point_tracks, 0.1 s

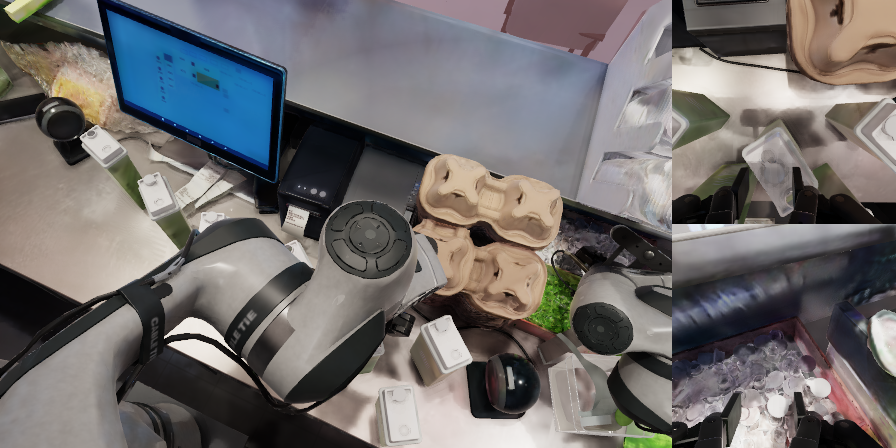R 529 81 895, 54 -16 83, 69 65 -32, 47. L 38 138 690, 4 36 93, 91 37 -18, 40. Camera 906, 0 -45 -89
0: (610.3, 282.8, 0.796)
1: (598.4, 254.6, 0.906)
2: (629.4, 278.7, 0.884)
10: (362.9, 300.8, 0.579)
11: (380.8, 326.2, 0.685)
12: (342.8, 309.8, 0.696)

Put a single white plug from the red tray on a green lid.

0: (611.5, 282.3, 0.793)
1: (600.0, 254.5, 0.903)
2: (630.8, 278.7, 0.881)
10: (364.8, 301.3, 0.578)
11: (382.6, 326.9, 0.684)
12: (344.6, 310.5, 0.695)
